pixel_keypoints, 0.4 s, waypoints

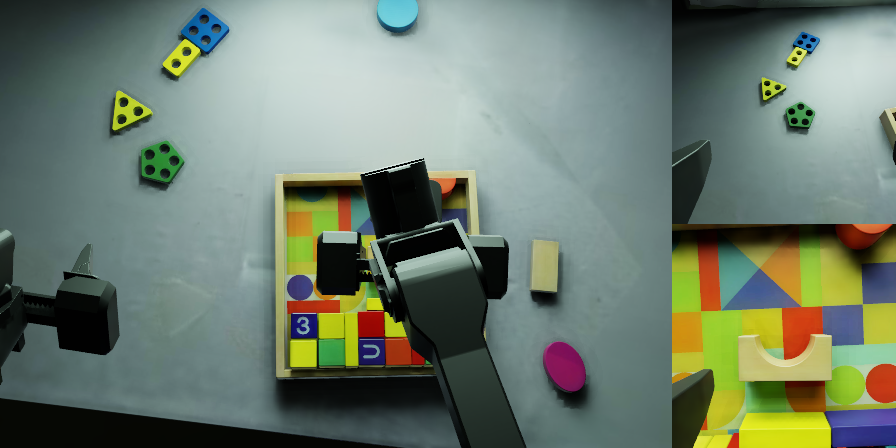R 75 36 916, 1 -8 100, 100 3 -1, 86. L -257 21 729, 12 -57 81, 99 15 -4, 86. Camera 986, 0 -23 -97

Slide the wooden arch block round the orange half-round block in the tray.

R567571531512551527607555527 L140682500
